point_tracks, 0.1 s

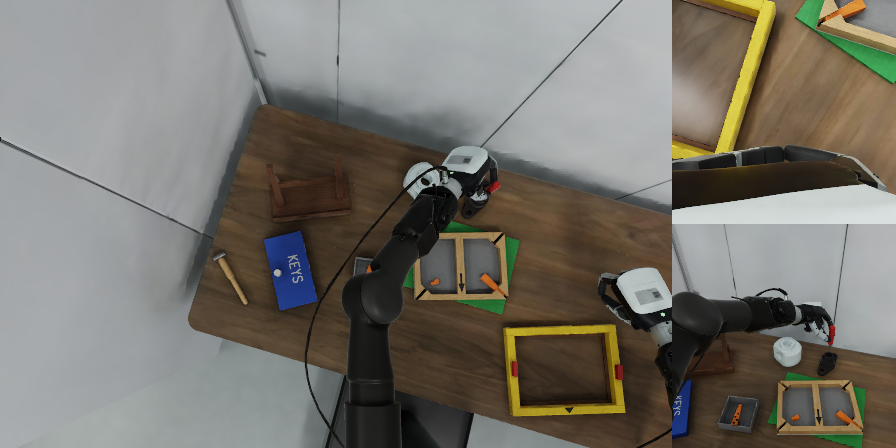R 586 157 1095, -31 25 92, -32 -94 14, 0, tips -51 143 165, -48 160 162, -38 120 98, -57 127 97, -78 130 93. L 346 -80 1119, 69 50 52, 51 -85 13, 15, tips 59 135 170, 56 171 163, 42 123 105, 60 125 99, 80 126 100. Camera 1218, 0 -15 -99
0: (651.3, 288.1, 0.985)
1: (604.3, 299.5, 1.094)
2: (600.7, 290.8, 1.097)
3: (-0.051, 0.143, 0.165)
4: (-0.048, 0.160, 0.162)
5: (-0.038, 0.120, 0.098)
6: (-0.057, 0.127, 0.097)
7: (-0.078, 0.130, 0.093)
10: (459.8, 158.4, 1.056)
11: (493.5, 182.0, 1.122)
12: (486.1, 195.2, 1.117)
13: (0.059, 0.135, 0.170)
14: (0.056, 0.171, 0.163)
15: (0.042, 0.123, 0.105)
16: (0.060, 0.125, 0.099)
17: (0.080, 0.126, 0.100)

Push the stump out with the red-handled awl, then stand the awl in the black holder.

3: (-0.051, 0.143, 0.166)
10: (459.4, 159.3, 1.060)
11: (491.6, 185.9, 1.123)
12: (487.4, 193.3, 1.120)
